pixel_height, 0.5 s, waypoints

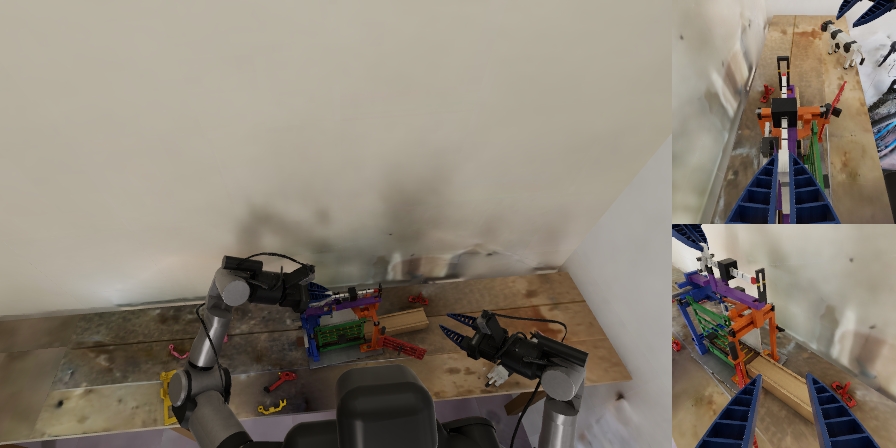R 286 934 421, -72 33 61, 65 0 76, 38. L -55 893 494, 84 52 17, 19 1 -98, 8. Camera 1203, -2 76 65, 100 3 0

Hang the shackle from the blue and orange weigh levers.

R448323269500500500499 L329294310500500500492
